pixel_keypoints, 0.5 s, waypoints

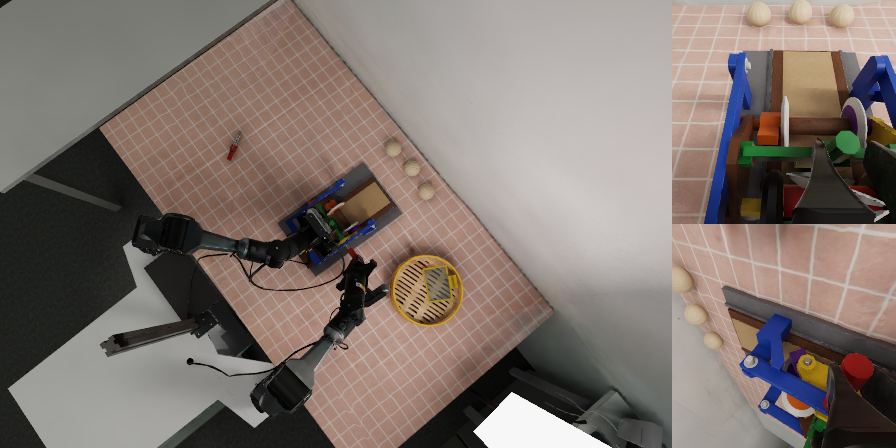R 65 114 1304, 8 -53 85, -71 57 42, 18. L -19 6 1296, 62 -35 70, 59 80 -12, 31. Camera 1400, 0 -14 -99

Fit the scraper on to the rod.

R516586503520546506516552500 L467526500498511500490495500
